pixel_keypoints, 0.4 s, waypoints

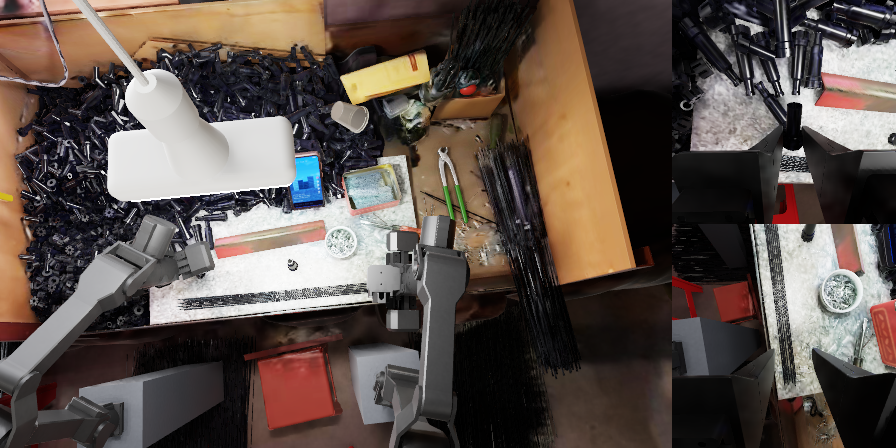R 105 119 874, -32 17 93, 2 -98 18, 34. L -330 96 934, 14 4 99, 94 -33 -12, 14. Camera 1006, 0 -24 -97

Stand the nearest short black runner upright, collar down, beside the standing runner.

R580581501551608500551565501 L357606512392566499381564501
